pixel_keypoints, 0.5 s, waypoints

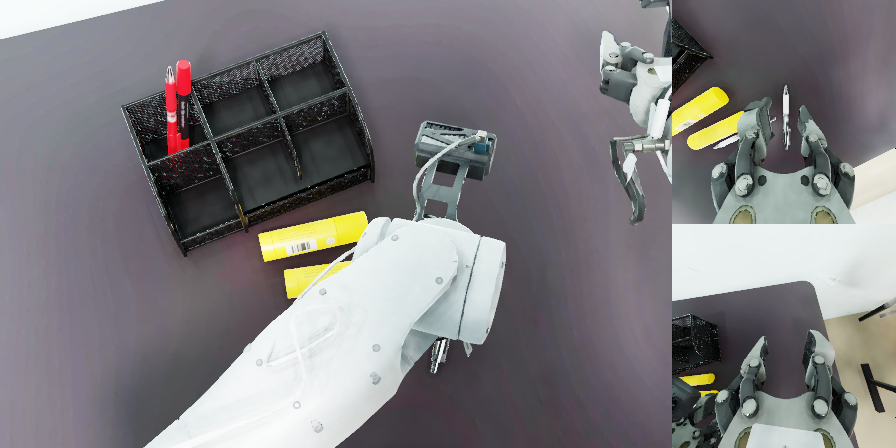R 267 -163 783, -9 -62 78, 99 -10 4, 51. L 120 30 878, 21 -4 98, 96 20 -20, 33. Camera 914, 0 -29 -96

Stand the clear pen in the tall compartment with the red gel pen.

R851332500762232500835221500 L615553513653556511597539512
